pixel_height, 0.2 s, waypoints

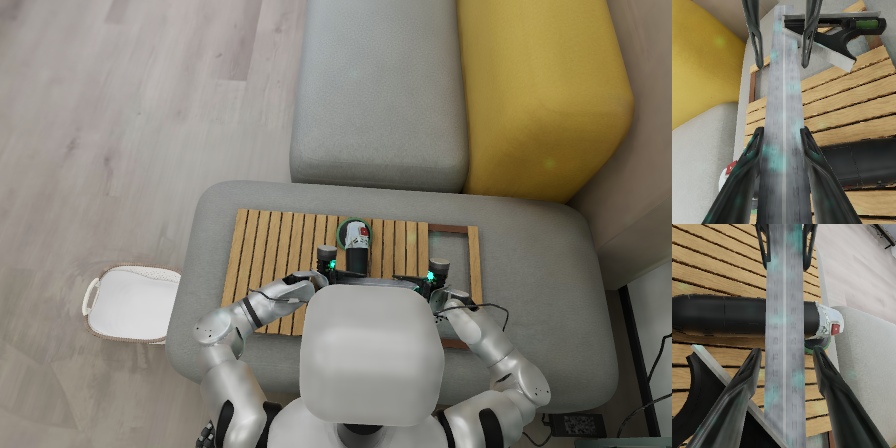R 154 940 313, -75 49 45, 9 -60 80, 34. L 74 936 317, 89 42 21, -9 59 -80, 25. Camera 1125, 2 90 44, 100 -2 0

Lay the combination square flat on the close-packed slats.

R419293212500501500499 L352282190497492496475
